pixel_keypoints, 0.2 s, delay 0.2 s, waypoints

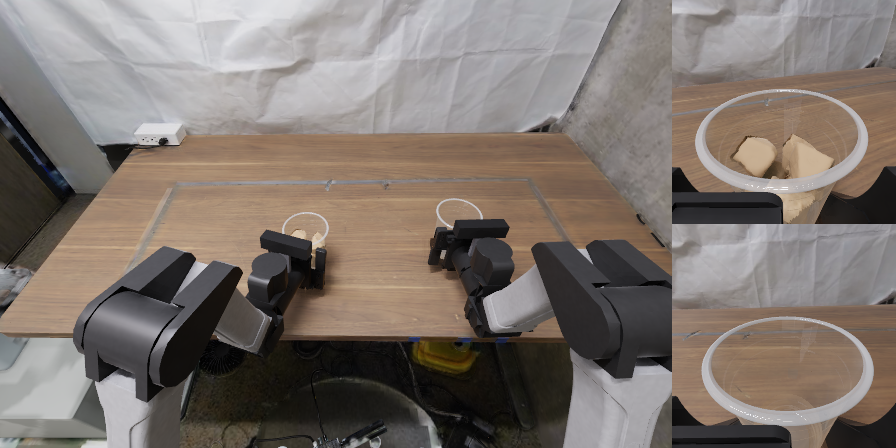R 261 44 763, -3 -61 79, 100 -2 3, 70. L -62 79 747, 32 -56 76, 95 23 -22, 70. Camera 618, -1 -69 -73

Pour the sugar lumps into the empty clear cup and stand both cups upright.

R628586500591529500631528501 L450608501492561499454544503
